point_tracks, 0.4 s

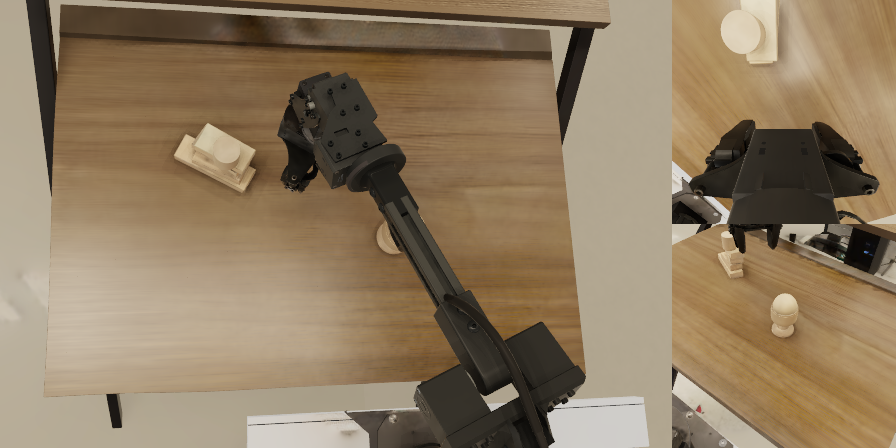R -29 -70 709, -18 21 96, 45 -85 27, 50. Camera 777, 19 -19 -96
0: (327.7, 116.1, 0.594)
1: (293.4, 185.4, 0.699)
2: (324.1, 131.1, 0.719)

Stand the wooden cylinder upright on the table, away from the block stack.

0: (296.3, 104.8, 0.575)
1: (266.8, 179.0, 0.680)
2: (298.9, 123.5, 0.700)
